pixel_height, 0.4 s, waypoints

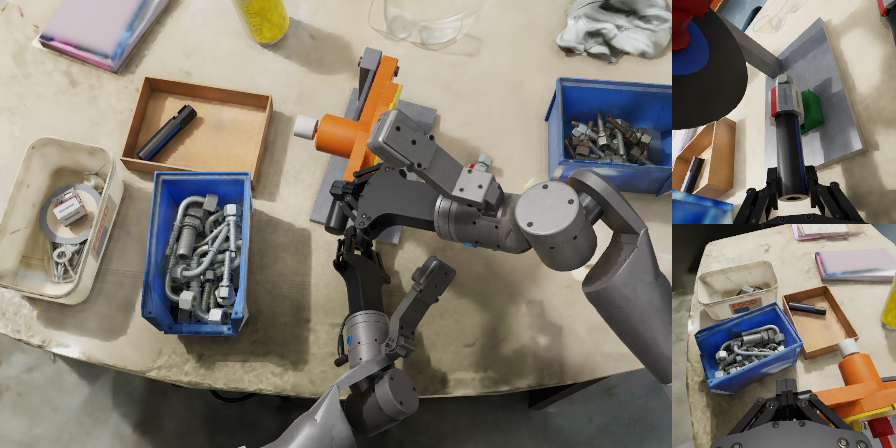R 2 810 332, -79 50 36, 41 0 91, 0. L 32 1054 358, -7 34 94, 69 69 -20, 25. Camera 1100, 0 94 34, 100 0 0

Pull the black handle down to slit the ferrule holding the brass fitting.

R338191290500500500500 L358239042500500500475
